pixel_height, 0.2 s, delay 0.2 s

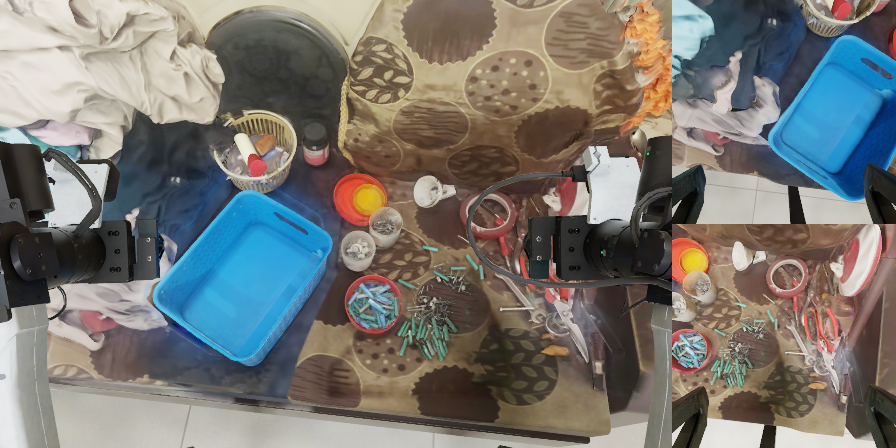R 274 538 245, 0 88 48, 100 -1 2, 98. L -278 542 245, -1 88 48, 100 0 3, 98. Camera 858, -1 89 45, 100 2 0

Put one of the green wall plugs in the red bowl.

R554241298495523506484
